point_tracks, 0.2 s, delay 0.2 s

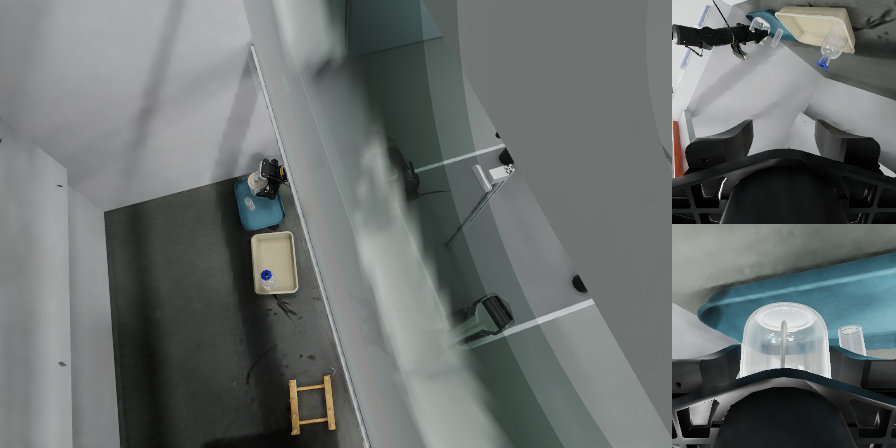R -292 -152 1452, -79 23 57, -1 92 -39, 84. L 29 237 1070, -74 -52 44, -51 85 15, 66. Camera 1325, 0 -39 -92
0: (282.4, 175.2, 1.383)
1: (261.8, 172.9, 1.472)
2: (259.4, 196.7, 1.432)
10: (379.2, 334.3, 1.017)
11: (338.4, 319.3, 1.076)
12: (353.8, 294.8, 1.063)

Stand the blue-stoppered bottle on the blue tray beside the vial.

0: (295.8, 168.6, 1.341)
1: (273.3, 166.6, 1.429)
2: (271.3, 191.0, 1.388)
10: (379.2, 334.3, 1.017)
11: (338.5, 319.3, 1.076)
12: (353.8, 294.8, 1.063)
